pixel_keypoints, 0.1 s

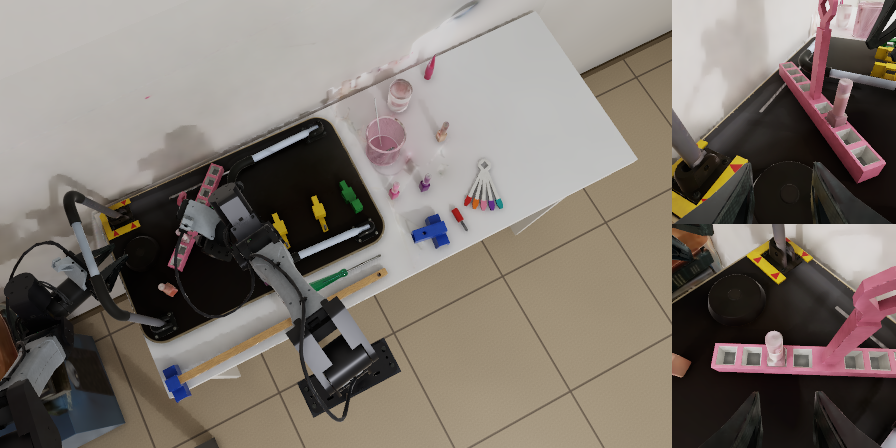R -277 15 1162, -70 -2 71, 28 -93 25, 32. L -460 63 1173, 59 -67 45, 79 59 -16, 36. Camera 1249, 0 -26 -97

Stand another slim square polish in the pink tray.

R411515479375545480379503481 L235607500292558500270532500
